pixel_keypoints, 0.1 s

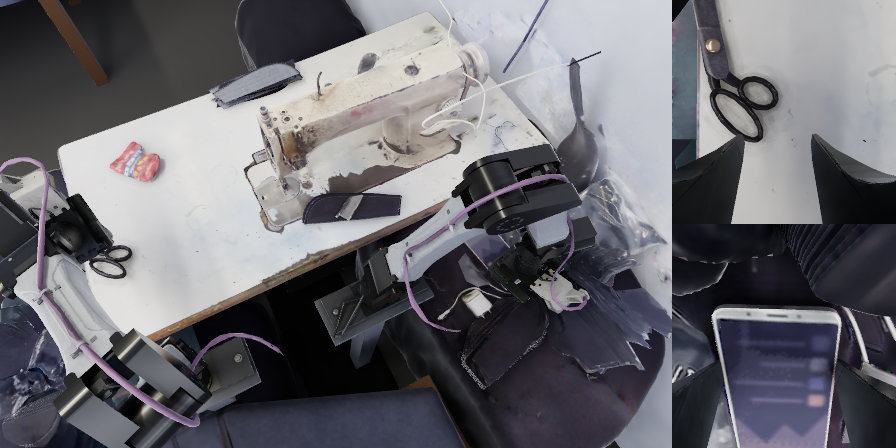R 403 102 1001, 20 48 85, -79 59 -15, 77. L -439 27 779, -23 -29 93, 88 -47 7, 47. Camera 857, -1 -44 -90

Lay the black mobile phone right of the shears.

R682524478686543480660575481 L248544507291496506254518508
